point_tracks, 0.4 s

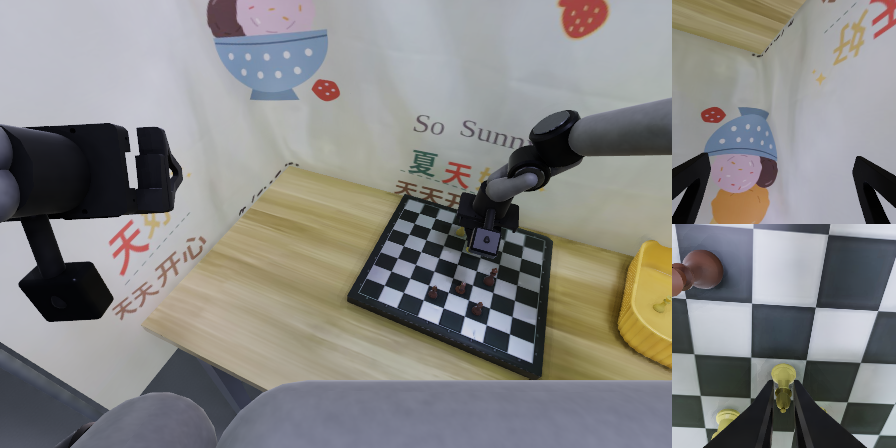R 276 36 664, 0 70 71, -93 -27 26, 12. L -203 -47 325, -1 -12 99, -100 5 0, 89. Base. Camera 542, 0 -70 -71
0: (494.5, 196.4, 0.579)
1: (482.3, 244.4, 0.660)
2: (465.6, 239.8, 0.669)
10: (9.4, 172.3, 0.206)
11: (73.0, 179.2, 0.325)
12: (184.0, 173.1, 0.325)
base: (0.000, 0.000, 0.000)

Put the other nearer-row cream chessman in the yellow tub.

0: (498.5, 185.6, 0.556)
1: (483.0, 236.7, 0.637)
2: (472.2, 234.0, 0.642)
base: (0.000, 0.000, -0.001)
